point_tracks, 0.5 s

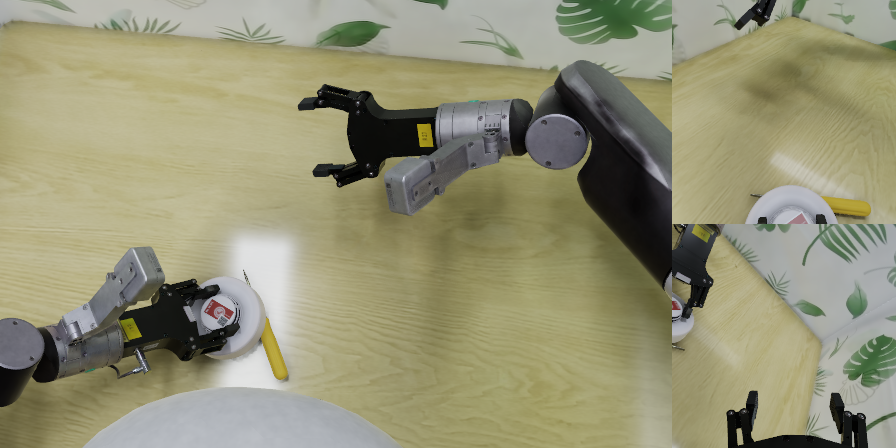R -17 -93 978, -93 1 37, -19 -87 -45, 69. L -142 104 1069, 74 -14 66, 48 80 -37, 47. Camera 1105, 0 -28 -96
0: (428.2, 132.4, 0.933)
1: (328.5, 174.9, 0.998)
2: (312.1, 98.7, 0.958)
10: (124.2, 334.5, 0.990)
11: (227.7, 336.2, 1.057)
12: (203.4, 288.7, 1.081)

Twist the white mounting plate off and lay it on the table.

0: (428.3, 132.2, 0.933)
1: (328.5, 174.8, 0.998)
2: (312.1, 98.5, 0.958)
10: (114.3, 317.0, 0.972)
11: (216.4, 303.7, 1.038)
12: (207.9, 288.8, 1.049)
